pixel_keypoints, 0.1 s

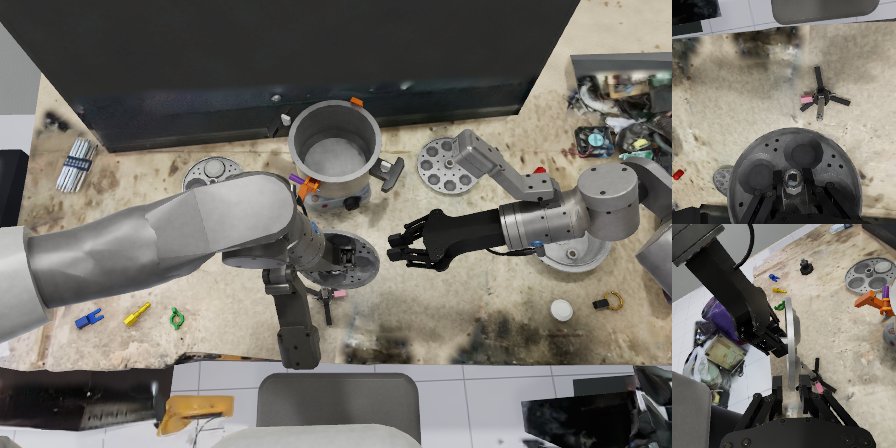R 80 31 639, -90 21 38, 13 -71 69, 16. L -2 61 671, 27 26 93, -96 6 26, 18. Camera 849, 0 -34 -94

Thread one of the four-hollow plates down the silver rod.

R654505498562550497563516502 L471538500492565496506564503
